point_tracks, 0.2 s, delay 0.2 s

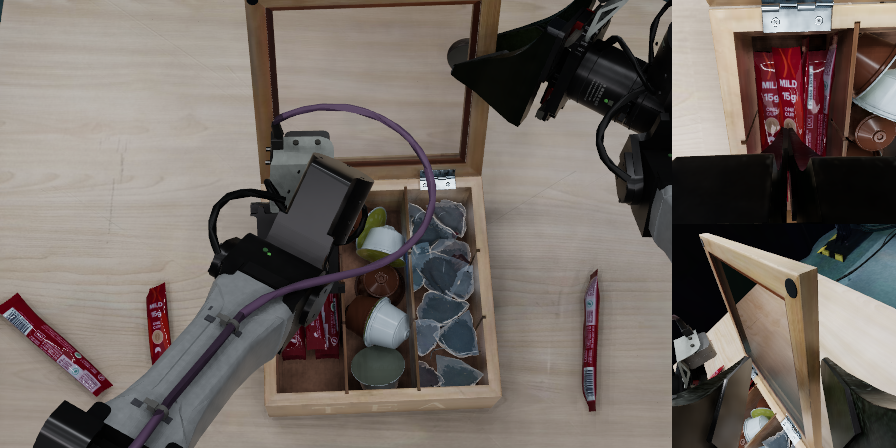R 135 -155 941, -83 -49 25, 51 -51 69, 56. L -35 42 1037, -1 -19 98, 100 -2 0, 0. Camera 1058, 0 -32 -95
0: (598.7, 115.9, 0.910)
1: (464.5, 72.4, 0.915)
2: (498.3, 40.1, 0.967)
10: (297.9, 296.4, 0.919)
11: (311.4, 265.2, 1.037)
12: (291.8, 265.6, 1.037)

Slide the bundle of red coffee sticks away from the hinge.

0: (598.7, 117.4, 0.913)
1: (464.8, 73.7, 0.918)
2: (499.0, 42.0, 0.971)
10: (304.0, 299.4, 0.924)
11: (317.0, 267.9, 1.042)
12: (297.4, 268.2, 1.042)
